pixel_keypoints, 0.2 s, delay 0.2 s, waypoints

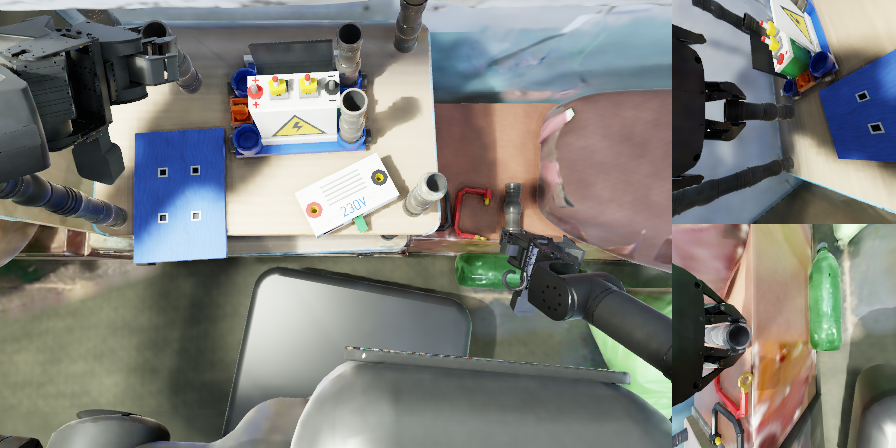R 427 26 1039, 4 -35 93, -100 -8 1, 37. L -244 -248 587, 21 -57 79, -96 -26 7, 37. Camera 730, 0 -16 -99

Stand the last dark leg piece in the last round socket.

R694548500685517500665514500 L292242507346208503373232502
